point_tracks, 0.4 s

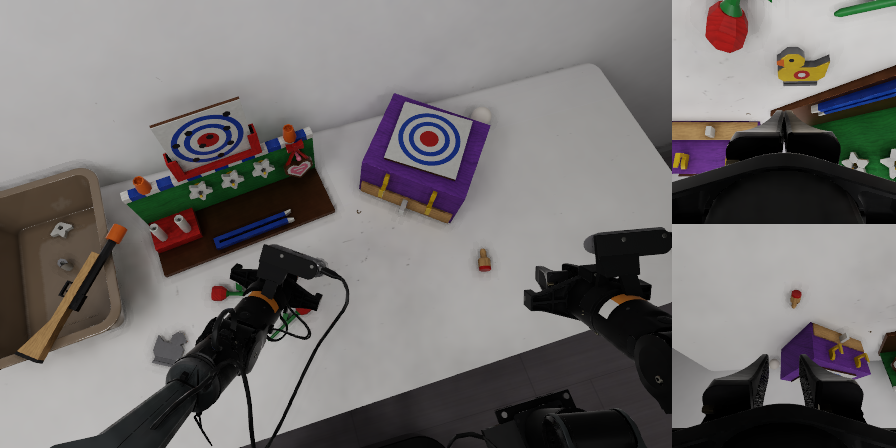R 300 68 588, -4 -24 97, -100 9 -2, 30. L -75 70 725, 24 -36 90, -94 -32 13, 0. Camera 767, 0 -39 -92
0: (613.9, 312.1, 0.471)
1: (573.5, 272.2, 0.588)
2: (537.5, 275.5, 0.587)
10: (263.2, 303.2, 0.617)
11: (286.0, 263.6, 0.726)
12: (297.0, 267.6, 0.723)

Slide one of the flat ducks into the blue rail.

0: (613.6, 312.1, 0.471)
1: (573.4, 272.2, 0.588)
2: (537.4, 275.5, 0.587)
10: (248.9, 313.7, 0.608)
11: (272.5, 275.6, 0.720)
12: (283.6, 279.3, 0.718)
